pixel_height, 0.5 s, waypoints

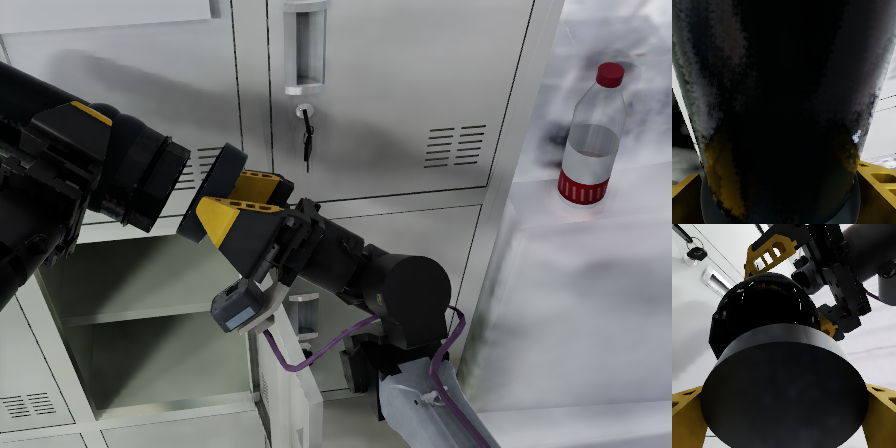R -87 470 450, -88 -43 20, 6 -52 -85, 86. L -198 443 470, 27 9 96, 40 -92 -2, 74. Camera 1112, 3 74 67, 100 -3 0

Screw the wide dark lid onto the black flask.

R199216621488505509459 L084156669500499500459
